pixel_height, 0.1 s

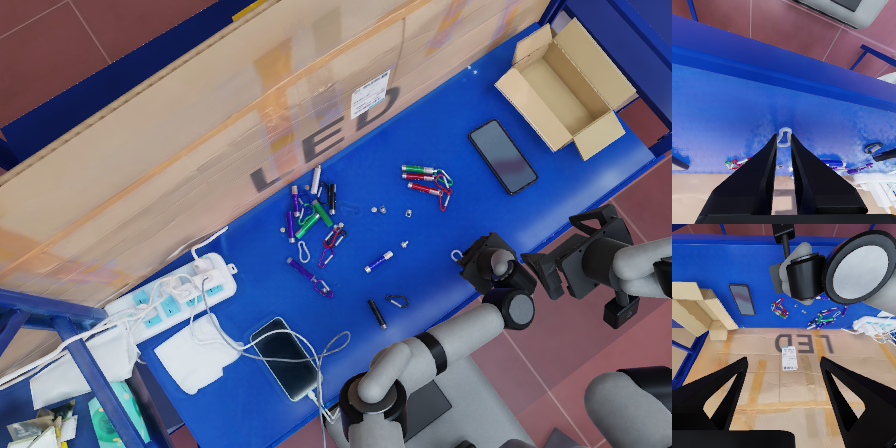R 308 776 159, -32 84 43, -81 0 -59, 89. L 255 1087 184, -30 93 22, -63 -2 -78, 16. Camera 1102, 0 97 23, 100 0 0

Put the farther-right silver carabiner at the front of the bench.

L465258016501501500514
